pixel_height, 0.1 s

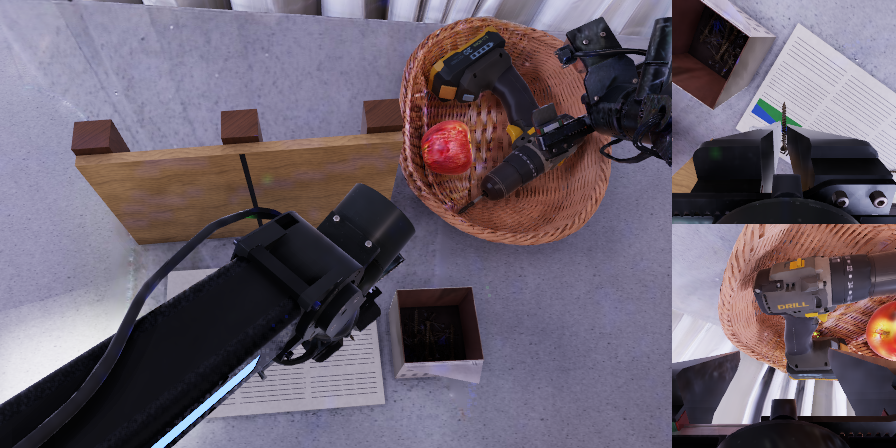R 309 581 430, -9 77 63, -91 19 -36, 83. L 11 585 153, 13 98 13, -78 18 -59, 5. Camera 709, 1 91 42, 100 -1 0

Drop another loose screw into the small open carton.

R573108128500500500501 L397320130509542498495
